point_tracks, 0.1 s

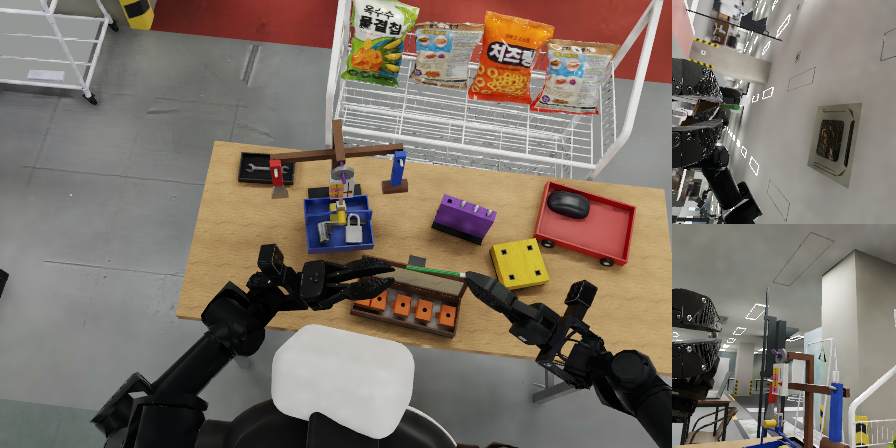R 244 97 1081, -80 -59 3, -16 26 95, 7. L 95 94 1087, 91 -16 -37, -9 82 -57, 22. Camera 1328, 2 -39 -92
0: (525.0, 317.4, 1.077)
1: (473.8, 276.4, 1.068)
2: (468.3, 279.0, 1.093)
10: (328.2, 283.8, 1.131)
11: (387.7, 285.6, 1.075)
12: (388.5, 265.6, 1.099)

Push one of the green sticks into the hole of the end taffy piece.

0: (524.1, 319.6, 1.077)
1: (472.7, 278.4, 1.070)
2: (468.5, 280.4, 1.089)
10: (328.2, 283.7, 1.132)
11: (387.7, 285.5, 1.075)
12: (388.5, 265.6, 1.099)
